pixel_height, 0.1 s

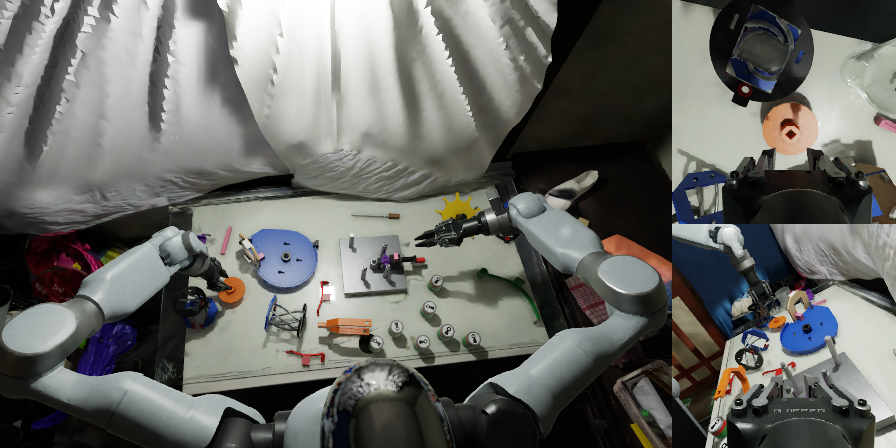R 231 1023 477, -91 41 -10, 9 42 90, 25. L -332 1141 395, 18 98 6, -31 0 95, 38. Camera 1230, 0 89 46, 100 0 0

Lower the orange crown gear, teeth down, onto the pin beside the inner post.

R419242207500500500500 L225284088500499501501
